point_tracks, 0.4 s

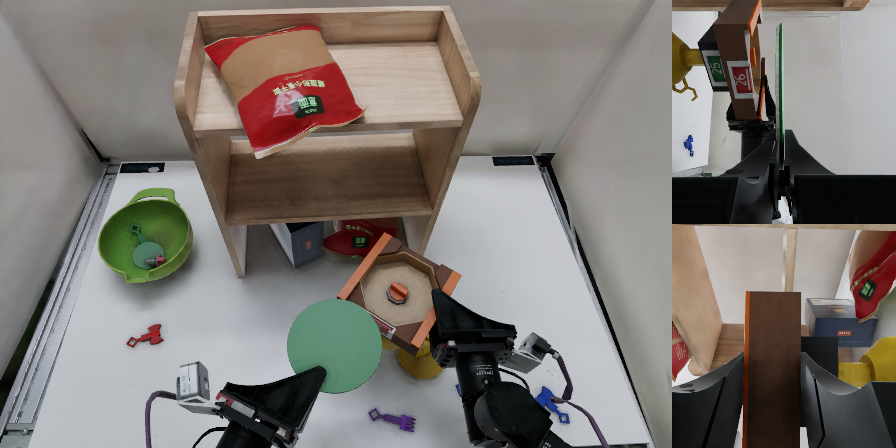R 160 121 648, -3 -82 57, -1 57 82, 40. L -30 192 534, 42 -75 51, -1 -56 -83, 4. Camera 831, 2 -56 -83
0: (454.2, 383.1, 0.580)
1: (443.8, 294.0, 0.623)
2: (435.7, 310.1, 0.672)
10: (264.4, 474.6, 0.473)
11: (312.0, 372.8, 0.525)
12: (312.9, 377.7, 0.544)

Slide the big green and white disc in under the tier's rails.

0: (454.2, 383.1, 0.579)
1: (440.9, 299.6, 0.639)
2: (438.2, 305.0, 0.656)
10: (277.0, 473.2, 0.491)
11: (329.3, 379.1, 0.540)
12: (329.9, 382.9, 0.556)
